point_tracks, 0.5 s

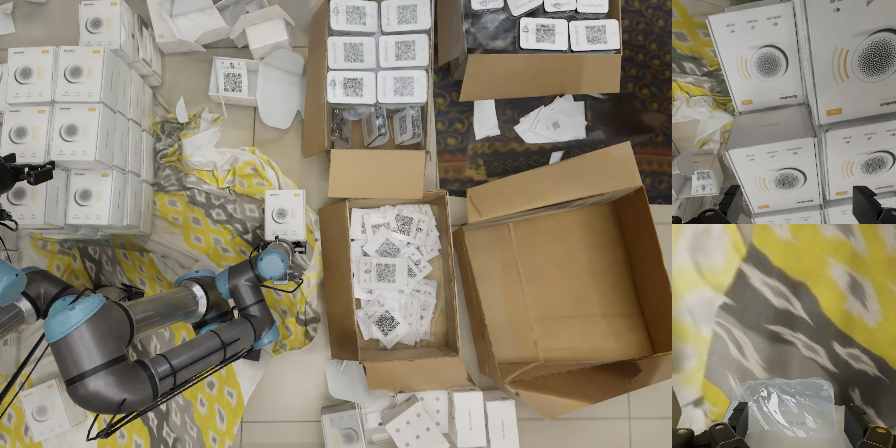R -158 62 1481, -1 -13 99, -100 1 -1, 78. L -704 -147 1109, 8 -39 92, -98 -19 0, 88. Camera 1529, 0 -10 -100
0: (281.1, 251.1, 1.362)
1: (300.9, 243.7, 1.482)
2: (269.5, 244.0, 1.481)
10: (-3.3, 176.4, 0.999)
11: (11.8, 156.7, 1.109)
12: (57.0, 165.3, 1.109)

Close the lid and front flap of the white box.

0: (281.6, 250.7, 1.376)
1: (301.3, 242.7, 1.495)
2: (270.0, 243.1, 1.494)
